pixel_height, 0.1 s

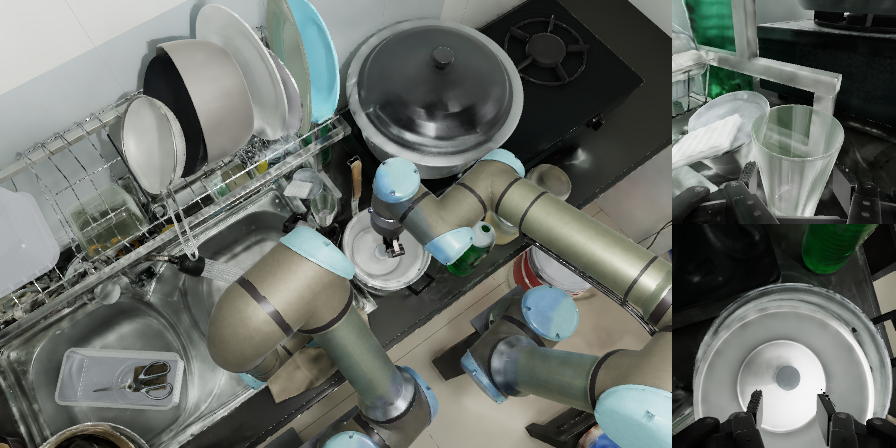R 108 1081 380, 3 100 1, 30 0 -95, 47. L -33 1215 491, 34 46 82, 93 0 -38, 65. Camera 1264, 0 93 36, 100 0 0

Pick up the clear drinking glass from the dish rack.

R385238187500500500499 L323214047500500500499
